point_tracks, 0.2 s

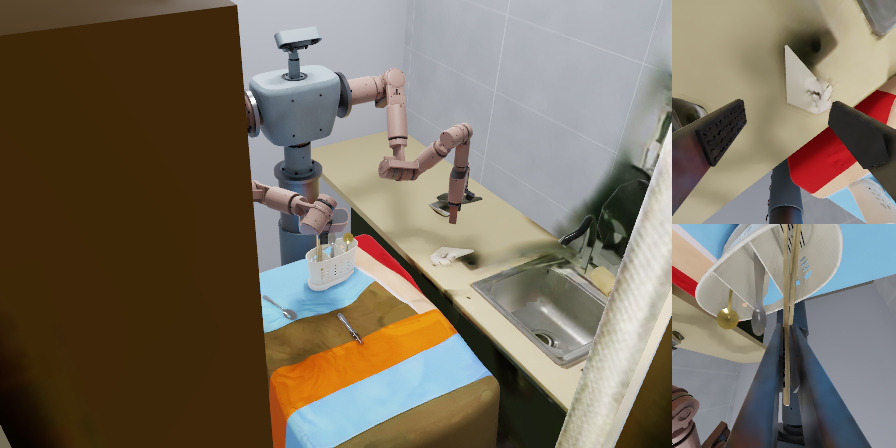R -51 33 1959, -8 29 95, -99 8 -11, 4. L 431 -36 2141, 1 84 55, -33 52 -79, 82. Camera 1334, 0 -83 -56
0: (322.8, 223.3, 1.845)
1: (324.2, 233.6, 1.961)
2: (317.1, 234.2, 1.958)
10: (458.3, 185.1, 2.075)
11: (452.6, 221.3, 2.101)
12: (457.3, 207.1, 2.181)

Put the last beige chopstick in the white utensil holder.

0: (323.1, 230.4, 1.857)
1: (323.7, 240.5, 1.973)
2: (317.8, 241.0, 1.970)
10: (458.2, 185.2, 2.075)
11: (452.5, 221.4, 2.101)
12: (457.3, 207.1, 2.181)
